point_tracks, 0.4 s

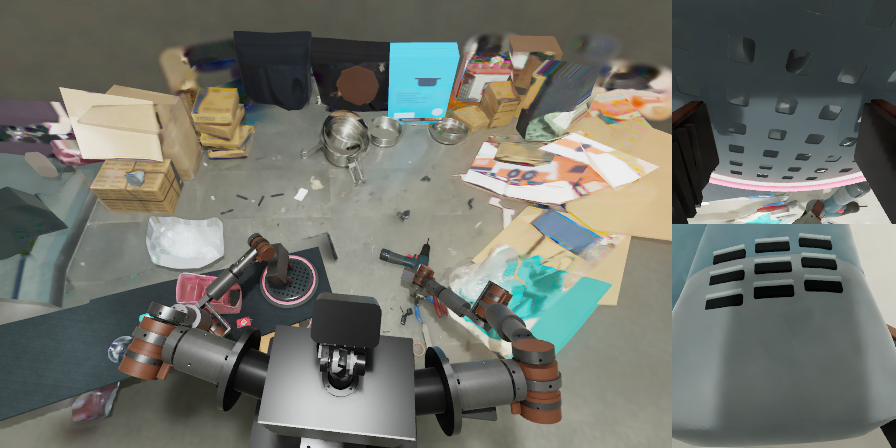R 393 238 1669, 25 -4 97, 91 35 -22, 61. L -197 215 1473, 32 54 78, 1 -82 57, 56. Camera 1540, 2 -57 -82
0: (418.0, 278.9, 1.553)
1: (410.3, 270.8, 1.678)
2: (426.9, 277.2, 1.660)
10: (276.2, 262.0, 1.380)
11: (289.9, 267.1, 1.495)
12: (288.3, 283.4, 1.452)

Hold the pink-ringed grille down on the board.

0: (419.8, 276.2, 1.534)
1: (415.8, 270.4, 1.655)
2: (424.4, 273.6, 1.645)
10: (276.2, 262.0, 1.380)
11: (289.9, 267.2, 1.495)
12: (288.3, 283.4, 1.452)
